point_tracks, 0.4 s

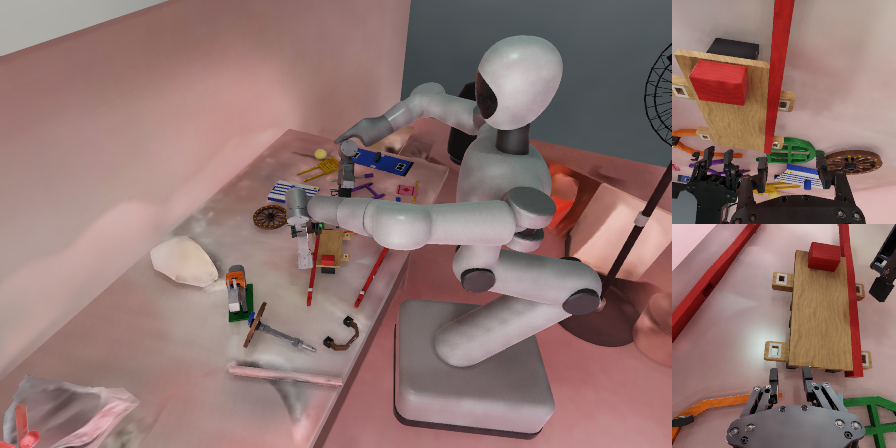R 23 0 1443, -6 100 -4, -99 -7 -13, 26. L -93 33 1343, 5 33 94, -99 14 0, 54. Camera 1016, 0 -75 -66
0: (344.8, 189.6, 1.447)
1: (349.3, 224.5, 1.446)
2: (336.1, 223.6, 1.440)
10: (302.7, 221.9, 1.229)
11: (295.9, 235.9, 1.343)
12: (318.6, 232.6, 1.343)

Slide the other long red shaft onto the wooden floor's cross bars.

0: (350.4, 187.1, 1.427)
1: (353.8, 222.6, 1.436)
2: (341.5, 221.5, 1.416)
10: (304.8, 220.0, 1.209)
11: (298.2, 237.6, 1.319)
12: (319.8, 227.7, 1.327)
